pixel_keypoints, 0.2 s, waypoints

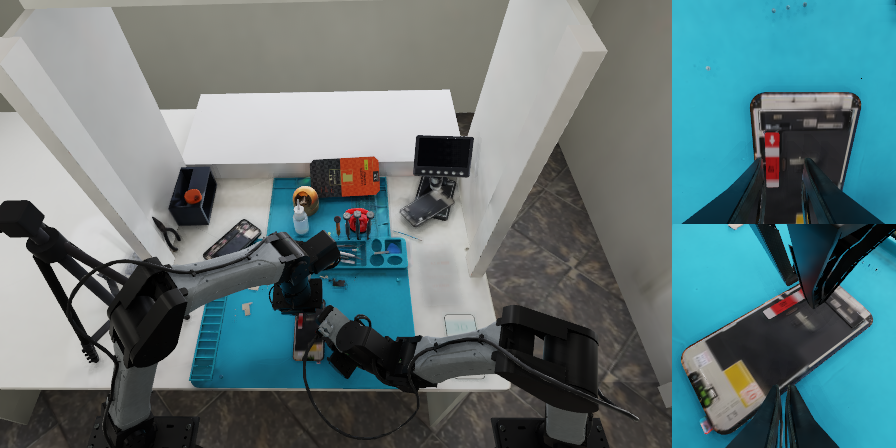R -17 250 899, -60 -1 80, 59 -68 43, 6. L -75 193 931, 5 57 82, 100 -4 -4, 25. Camera 907, -3 -57 -82

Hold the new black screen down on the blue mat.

R517703495478688492483676490 L459591491475624494458625494
